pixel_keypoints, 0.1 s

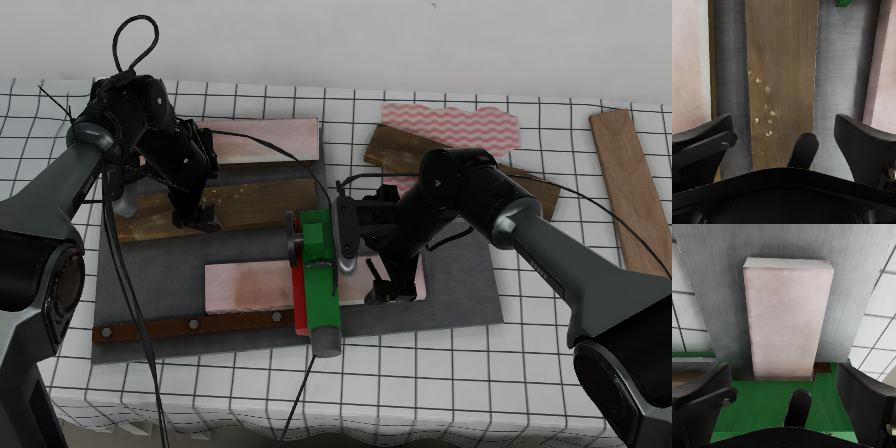R 43 52 852, -36 45 82, 10 89 -44, 86. L -172 -38 909, 22 41 88, 10 89 -44, 86. Camera 876, -2 -43 -90

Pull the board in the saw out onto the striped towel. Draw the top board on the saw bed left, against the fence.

R575501504528507505539625502 L336392500375512499373407501
